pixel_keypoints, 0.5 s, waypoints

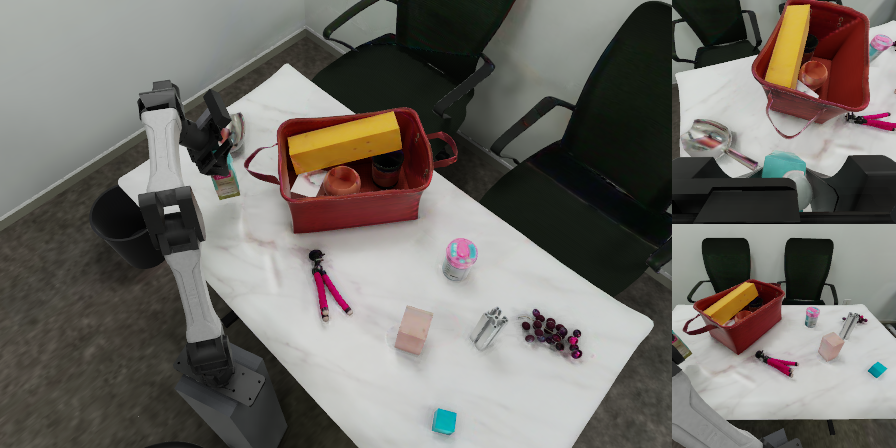R -273 -141 1276, 60 20 77, 41 75 -51, 56. Camera 1181, 0 -53 -85

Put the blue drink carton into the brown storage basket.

R329364384367359391378371410
